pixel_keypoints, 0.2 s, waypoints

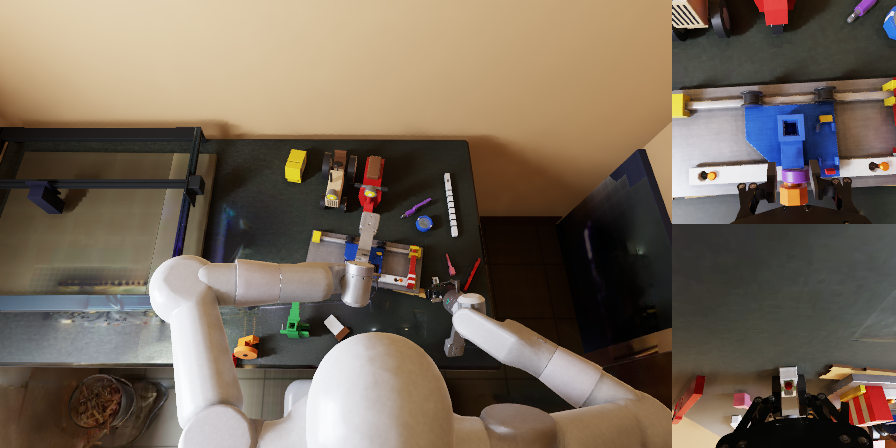R 281 176 1213, -6 -9 99, -99 10 -5, 13. L 69 107 1173, 9 -7 99, 98 15 -8, 31. Camera 1191, 0 -42 -91

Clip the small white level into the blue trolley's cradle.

R615611499605594498597595499 L524572500536562500514558500
